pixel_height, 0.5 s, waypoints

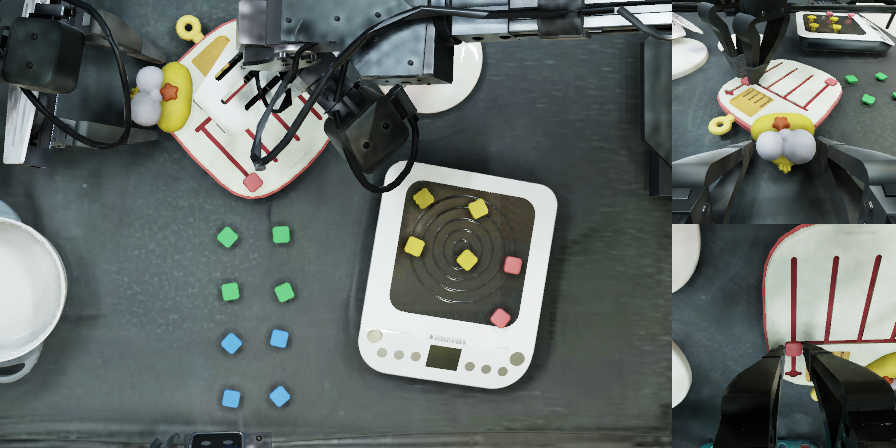R 41 850 134, -2 100 1, -72 -1 -70, 13. L -59 865 104, 87 46 -14, -14 -4 -99, 55. Camera 884, 11 99 0, 99 -11 0

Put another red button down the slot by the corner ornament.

R263070032500500500487 L147095018500500500459
